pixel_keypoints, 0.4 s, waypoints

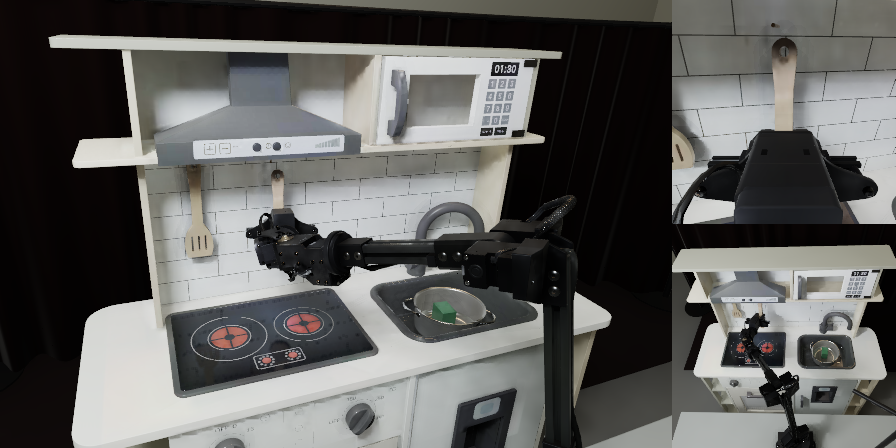R -85 3 725, -18 -20 96, 98 -5 17, 16. Camera 419, 4 -93 -37

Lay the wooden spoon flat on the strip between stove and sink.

R495491492472530489486528487
